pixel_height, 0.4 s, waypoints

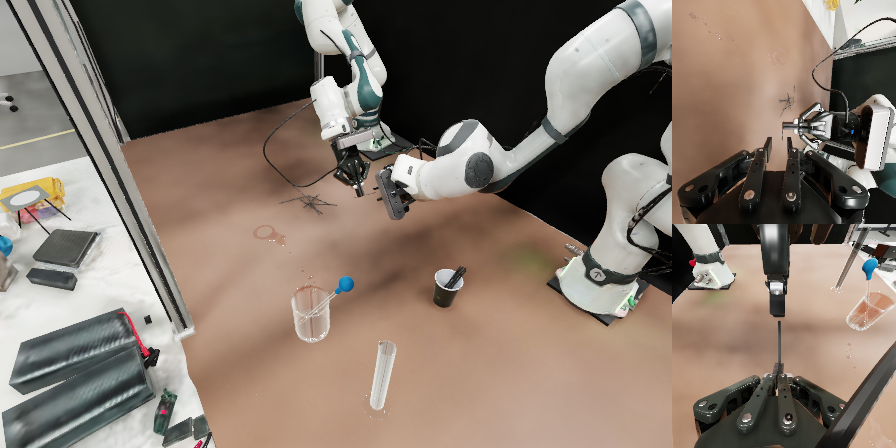R 73 622 878, 34 79 -52, -84 0 -55, 3. L 124 571 803, -44 61 66, -34 -79 51, 28. Camera 789, 0 65 76, 100 0 0

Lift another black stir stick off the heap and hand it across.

R360192168500500500498 L374193204499500500479
